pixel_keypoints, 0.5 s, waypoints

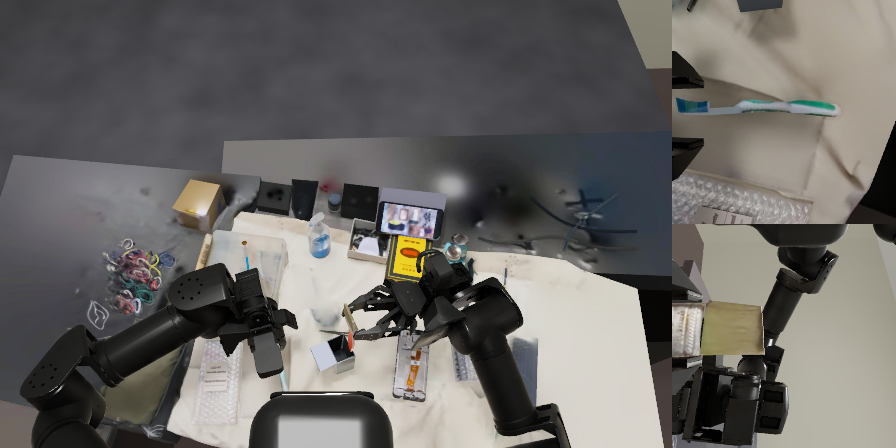R 33 177 917, -92 27 -30, -39 -79 47, 39. L -142 260 1093, 5 62 78, -96 24 -13, 38. Camera 1179, 1 -47 -89

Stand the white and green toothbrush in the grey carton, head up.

R570610510516645511511632491 L425641500422686500446677500
